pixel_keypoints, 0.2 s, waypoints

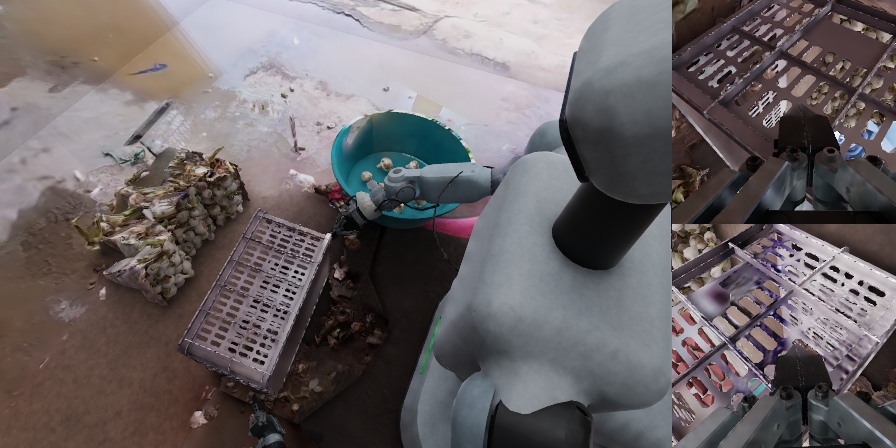R -38 56 1114, -77 58 26, 62 58 53, 0. L -203 432 880, -46 -39 80, -54 -59 -59, 0. Camera 1145, 0 -52 -85

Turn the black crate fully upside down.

R518493499 L435819501418755501423758501
